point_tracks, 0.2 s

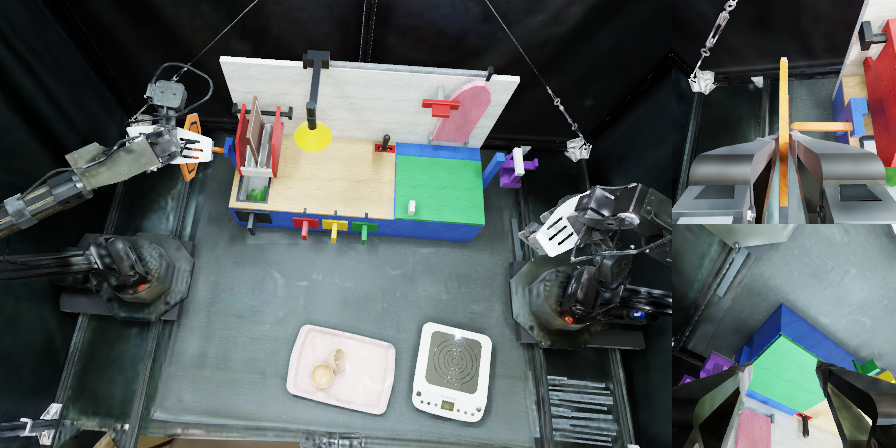R 372 7 790, -15 17 97, -82 53 -22, 49. L -313 -166 874, -6 -29 96, 99 12 10, 6. Camera 990, 1 -38 -93
0: (580.9, 215.4, 0.673)
1: (548.5, 217.9, 0.798)
2: (521.9, 237.8, 0.783)
10: (165.7, 151.0, 0.760)
11: (190.6, 144.7, 0.876)
12: (177.8, 142.9, 0.873)

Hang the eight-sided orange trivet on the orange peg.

0: (581.0, 215.4, 0.673)
1: (548.7, 217.8, 0.798)
2: (521.7, 237.9, 0.782)
10: (168.3, 149.6, 0.759)
11: (191.5, 142.8, 0.874)
12: (181.6, 141.3, 0.872)
